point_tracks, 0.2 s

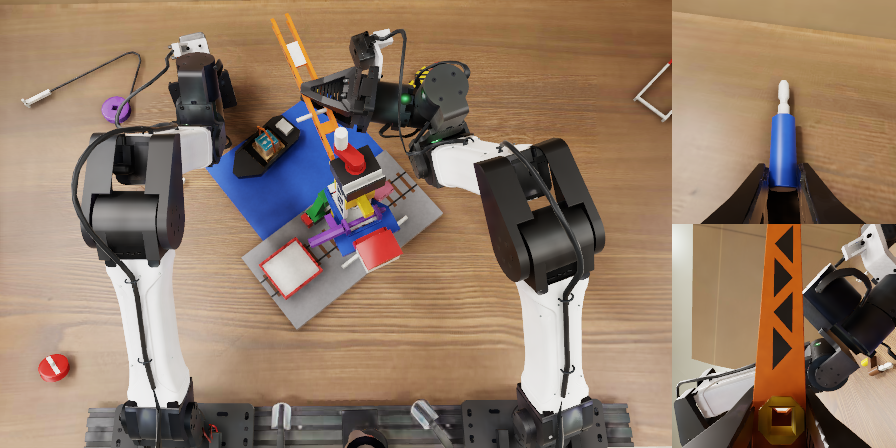R -37 -185 786, -99 -13 -5, -7 14 99, 22. L -243 -272 1013, -22 -63 74, 97 -25 7, 14. Camera 890, -1 -31 -95
0: (394.0, 104.0, 0.792)
1: (309.9, 86.6, 0.766)
2: (309.3, 97.7, 0.807)
10: (204.3, 104.8, 0.924)
11: (210.8, 71.0, 1.015)
12: (192.1, 75.4, 1.012)

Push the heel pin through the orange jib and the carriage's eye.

0: (394.0, 103.9, 0.792)
1: (309.7, 89.5, 0.776)
2: (309.4, 94.8, 0.796)
10: (199.5, 95.8, 0.894)
11: (202.7, 62.3, 0.983)
12: (191.4, 64.9, 0.982)
